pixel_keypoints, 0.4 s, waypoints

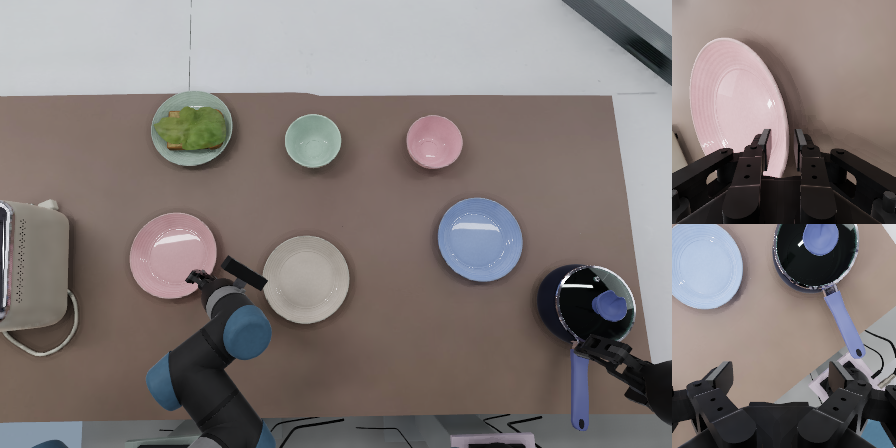R 397 215 532, -1 16 99, 75 66 -10, 85. L -288 124 814, -52 -18 83, 65 54 53, 22. Camera 869, 1 -18 -98

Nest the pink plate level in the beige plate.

R846756500 L385605519
